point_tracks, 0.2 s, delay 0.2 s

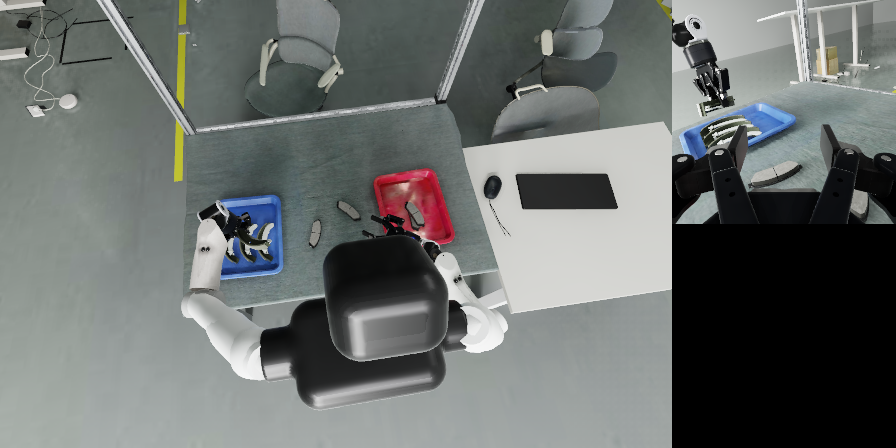R 107 4 1132, -88 -42 22, 47 -75 47, 62. L -327 31 1223, 19 30 94, -84 54 0, 33. Camera 1260, -2 -36 -93
0: (403.1, 241.2, 1.105)
1: (363.4, 235.0, 1.113)
2: (374.3, 215.9, 1.151)
10: (226.0, 222.6, 1.111)
11: (236.3, 236.9, 1.223)
12: (249.1, 228.8, 1.223)

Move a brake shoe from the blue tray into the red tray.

0: (392.5, 241.5, 1.120)
1: (353.5, 237.5, 1.109)
2: (362.4, 216.6, 1.146)
10: (233.7, 220.0, 1.110)
11: (253.4, 233.7, 1.215)
12: (257.8, 230.1, 1.213)
